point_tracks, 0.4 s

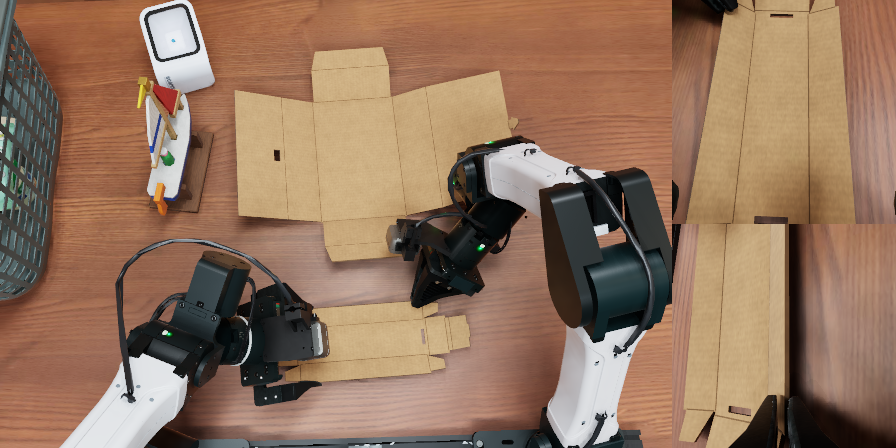R 120 107 892, -53 73 43, -7 -55 83, 6. L -39 161 828, 70 16 69, 11 94 -32, 97. Camera 901, 0 -32 -95
0: (472.2, 238.6, 0.840)
1: (421.5, 304.8, 0.882)
2: (418.1, 293.0, 0.903)
10: (232.6, 343.3, 0.745)
11: (310.7, 390.8, 0.809)
12: (302.4, 302.1, 0.847)

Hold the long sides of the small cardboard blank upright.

0: (481.1, 268.0, 0.792)
1: (421.3, 307.7, 0.873)
2: (418.9, 294.4, 0.882)
10: (232.6, 343.2, 0.745)
11: (310.8, 390.7, 0.809)
12: (302.5, 302.0, 0.847)
